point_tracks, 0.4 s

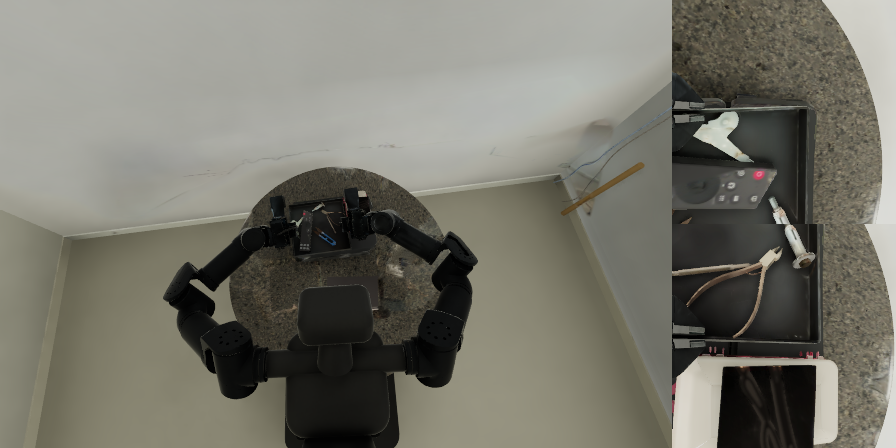R 44 -4 1300, -16 -2 99, 98 -15 15, 4. L -179 20 1296, 6 -5 100, 99 -15 -7, 4. Camera 1385, -2 -37 -93
0: (353.5, 223.5, 1.181)
1: (344.3, 223.5, 1.298)
2: (350.1, 222.7, 1.302)
10: (284.2, 231.4, 1.176)
11: (293.8, 228.7, 1.295)
12: (287.8, 229.6, 1.297)

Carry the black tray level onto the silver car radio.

0: (353.3, 223.3, 1.197)
1: (344.8, 224.2, 1.314)
2: (349.7, 223.4, 1.317)
10: (284.6, 232.0, 1.192)
11: (293.6, 230.4, 1.311)
12: (288.7, 231.1, 1.313)
